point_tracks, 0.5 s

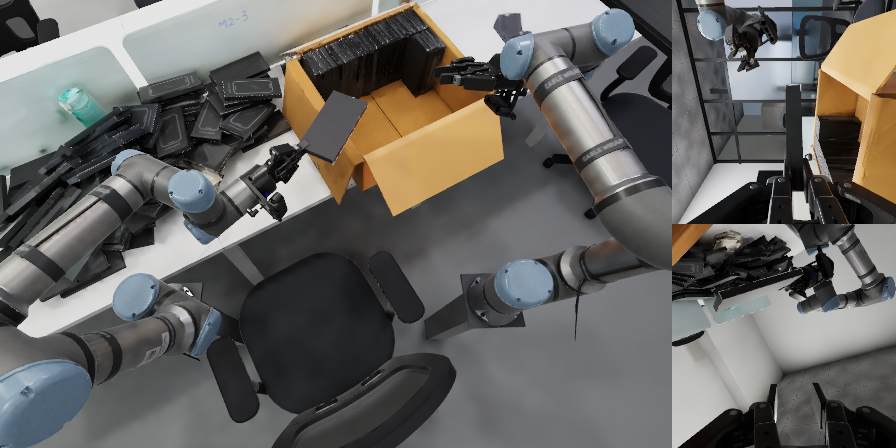R 229 -319 794, -99 9 -7, 11 67 -74, 36. L -78 -185 891, 72 -64 25, 2 39 92, 13. Camera 1109, -2 -38 -92
0: (496.2, 72.2, 0.802)
1: (438.3, 70.9, 0.814)
2: (446.7, 80.6, 0.773)
10: (265.4, 177.8, 0.860)
11: (304.4, 151.3, 0.906)
12: (303.0, 143.4, 0.876)

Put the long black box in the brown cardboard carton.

0: (434.6, 104.5, 0.825)
1: (380.4, 96.1, 0.847)
2: (384.1, 91.2, 0.791)
10: (265.3, 177.8, 0.861)
11: (304.4, 151.3, 0.906)
12: (303.0, 143.5, 0.876)
